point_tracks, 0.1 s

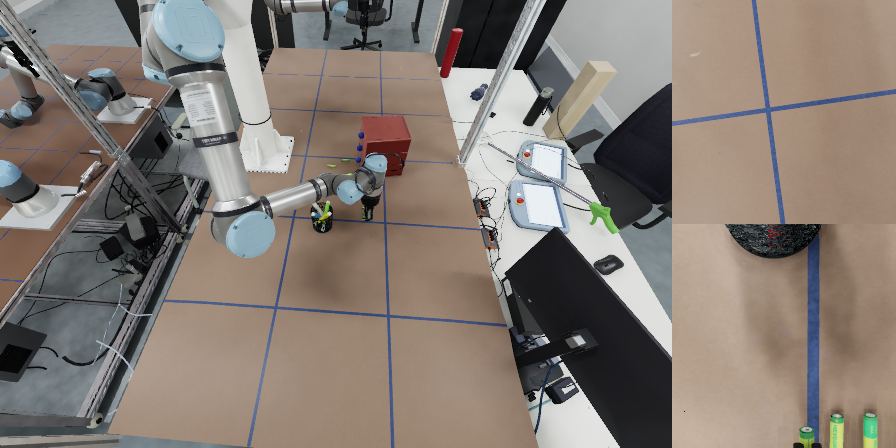R 131 -27 1203, 0 58 82, 8 -82 57, 9. L 169 -1113 1668, 13 56 82, -23 82 -53, 88. Camera 1009, 0 -58 -82
0: (370.1, 199.0, 1.104)
1: (367.3, 220.4, 1.194)
2: (367.3, 214.8, 1.211)
10: (364.2, 7.6, 1.570)
11: (363.5, 36.4, 1.640)
12: (366.8, 27.7, 1.697)

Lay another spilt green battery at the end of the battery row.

0: (369.6, 201.6, 1.120)
1: (366.8, 221.7, 1.213)
2: (366.9, 217.8, 1.224)
